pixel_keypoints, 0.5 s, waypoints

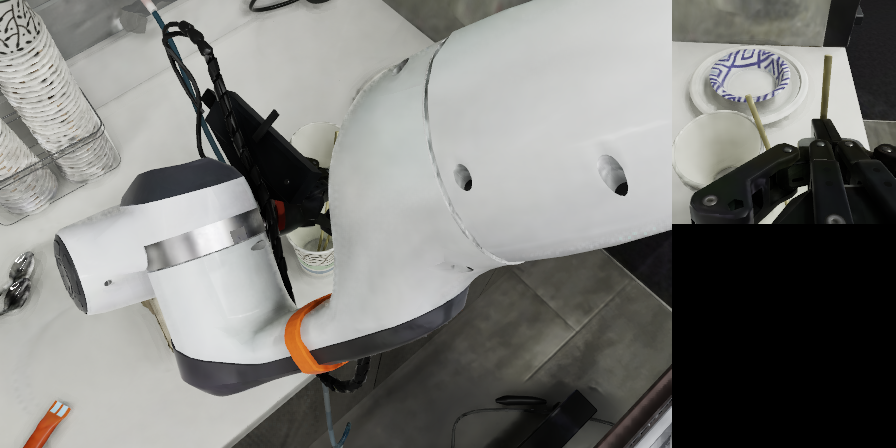R 13 -57 692, 66 -29 69, 67 65 -36, 3. Camera 777, -1 -46 -89

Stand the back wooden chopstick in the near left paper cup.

R432491528499439518509454521
